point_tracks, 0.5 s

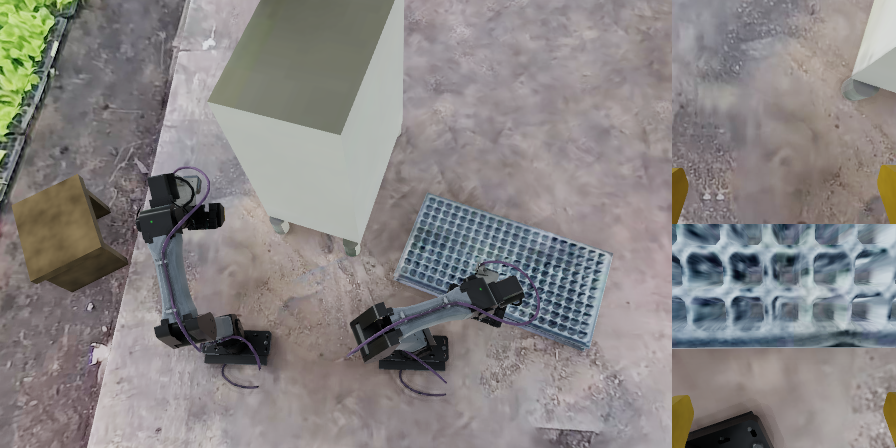R 360 214 1330, 19 19 96, 92 32 -24, 93. L -354 -26 1310, 10 -8 99, 99 -3 -10, 93. Camera 1463, -11 -39 -91
0: (476.9, 304.3, 1.215)
1: (452.6, 298.2, 1.344)
2: (494.9, 313.6, 1.317)
10: (179.9, 217.4, 1.191)
11: (220.0, 213.5, 1.305)
12: (177.7, 214.7, 1.316)

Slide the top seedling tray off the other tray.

0: (478.4, 309.8, 1.225)
1: (453.5, 303.2, 1.354)
2: (495.5, 318.8, 1.328)
